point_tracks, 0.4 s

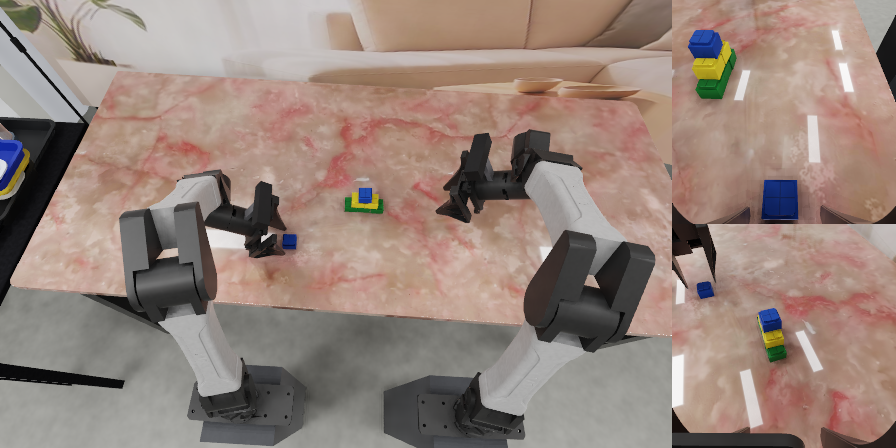R 244 -54 796, -76 -2 65, 37 -84 40, 63. L -130 39 836, 81 25 53, 2 89 -45, 61. Camera 787, 1 -46 -89
0: (501.9, 199.0, 0.718)
1: (440.3, 215.3, 0.779)
2: (449.6, 185.5, 0.813)
10: (231.5, 228.2, 0.773)
11: (279.8, 256.8, 0.818)
12: (281.6, 225.2, 0.855)

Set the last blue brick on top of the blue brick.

0: (501.8, 199.0, 0.718)
1: (440.3, 215.5, 0.779)
2: (449.6, 185.5, 0.813)
10: (236.5, 225.7, 0.781)
11: (283.4, 255.4, 0.825)
12: (285.9, 224.0, 0.863)
